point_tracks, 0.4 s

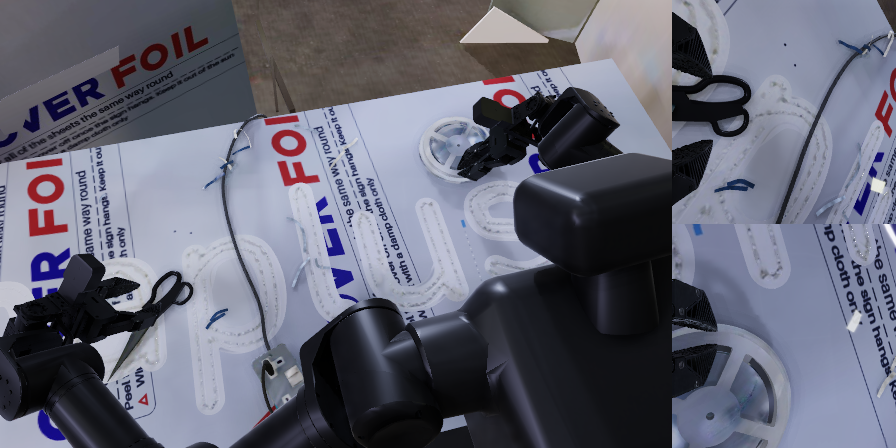R 294 -124 1141, -46 34 82, 9 -90 42, 13. L -369 143 965, 38 -9 92, 78 56 -27, 59. Camera 1009, 0 -43 -90
0: (500.4, 146.4, 1.042)
1: (462.6, 176.7, 1.134)
2: (462.3, 164.6, 1.148)
10: (98.2, 312.3, 0.855)
11: (162.4, 308.6, 0.955)
12: (135.2, 284.6, 0.976)

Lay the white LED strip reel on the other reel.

0: (500.3, 146.6, 1.042)
1: (462.4, 174.5, 1.136)
2: (462.2, 167.2, 1.145)
10: (96.8, 321.9, 0.878)
11: (159.4, 317.0, 0.979)
12: (132.1, 293.8, 0.999)
